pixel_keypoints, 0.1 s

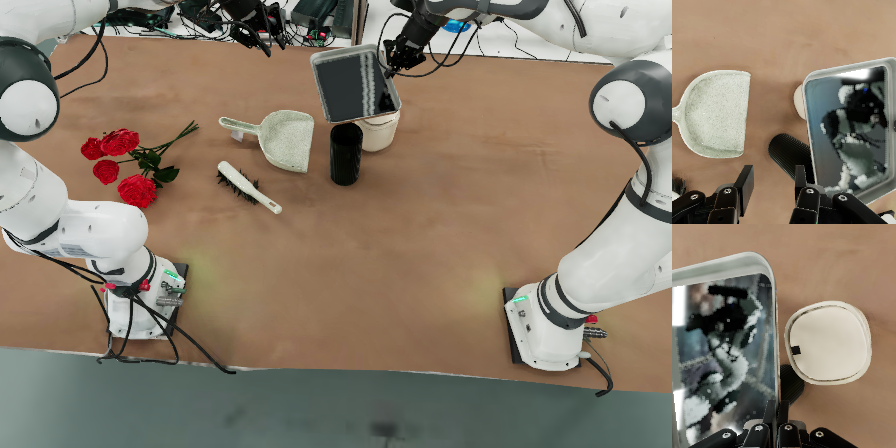R 145 -405 1026, -43 49 76, 88 3 48, 6. L -153 -437 943, 45 38 81, 89 -24 -39, 35. Camera 1030, 1 -45 -89

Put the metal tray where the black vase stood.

R569213482537267486543271482 L409176500448231500432243497
